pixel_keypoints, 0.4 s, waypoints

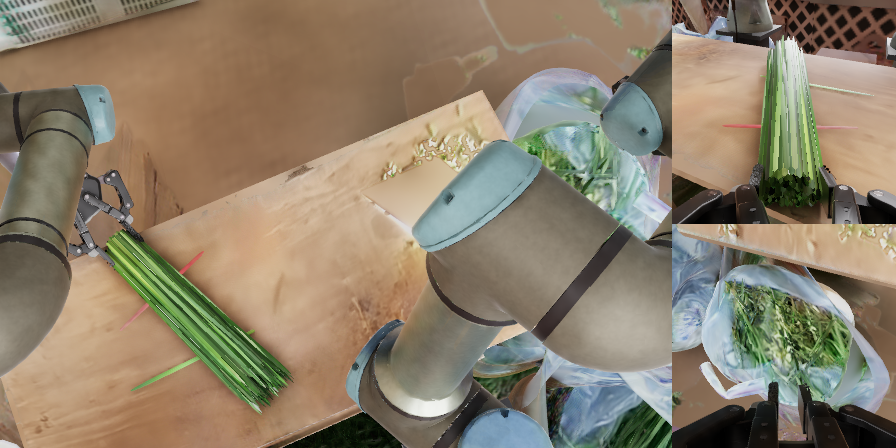R 425 -121 1387, 0 33 94, -61 -75 26, 18. L -308 34 1401, 61 72 33, -68 69 -24, 46. Camera 1353, 0 -32 -95

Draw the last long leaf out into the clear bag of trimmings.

R720288507710358507696332506 L229444500271557500303513500
